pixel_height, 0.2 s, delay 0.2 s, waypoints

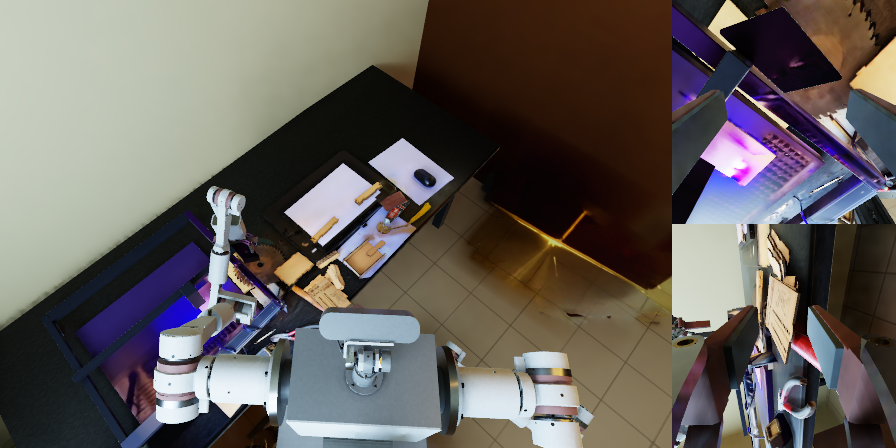R 63 1310 461, -68 32 65, 23 95 -23, 35. L -333 1216 644, 1 100 -1, 100 -1 -3, 78. Camera 1361, -1 85 52, 100 1 0

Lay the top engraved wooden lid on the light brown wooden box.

R360312049502500502501 L240250145
